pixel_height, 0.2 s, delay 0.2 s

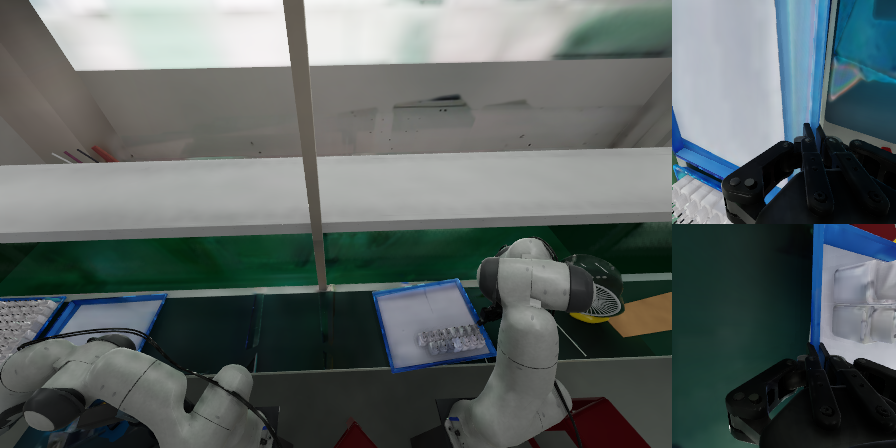R 611 1102 460, -44 87 -22, -87 -47 -11, 7. L -1090 1099 250, -6 90 42, 5 42 -90, 7. Camera 1142, -1 72 69, 100 1 0

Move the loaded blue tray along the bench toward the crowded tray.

R480322046502500503493 L050379043500500500493
